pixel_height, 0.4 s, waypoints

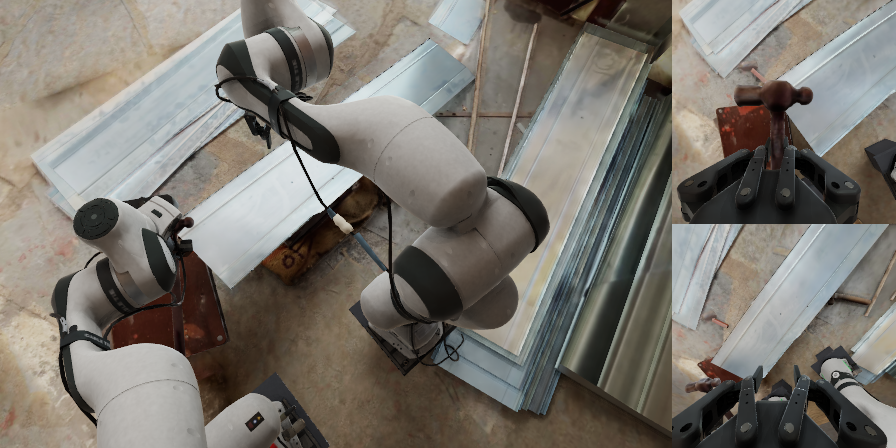R -121 795 467, -4 98 -22, 100 3 -5, 54. L -382 918 238, -6 99 9, 98 4 19, 23. Camera 1343, 0 94 33, 100 0 0

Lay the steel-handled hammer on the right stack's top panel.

R266145548471529505499 L209223446501552499477
